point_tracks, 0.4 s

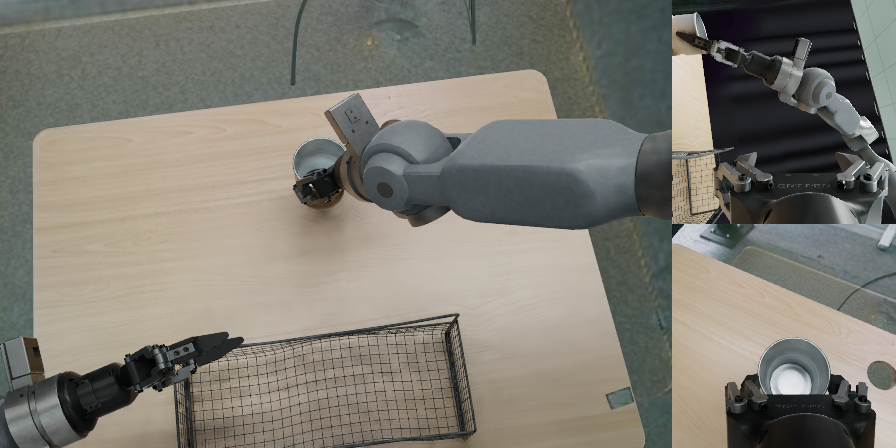R -21 -72 1133, -32 -5 95, 80 -54 24, 74. L -111 122 891, 92 -39 2, -5 -19 -98, 94. Camera 1117, 0 -37 -93
0: (350.1, 171.0, 1.019)
1: (293.0, 190.1, 1.121)
2: (348.3, 153.9, 1.144)
10: (130.3, 379.8, 0.889)
11: (223.4, 333.5, 0.836)
12: (242.1, 339.2, 0.947)

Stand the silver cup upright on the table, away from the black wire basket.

0: (350.0, 175.2, 1.040)
1: (298.7, 190.7, 1.145)
2: (345.6, 159.7, 1.163)
10: (130.8, 379.3, 0.889)
11: (224.1, 332.9, 0.836)
12: (242.5, 338.7, 0.948)
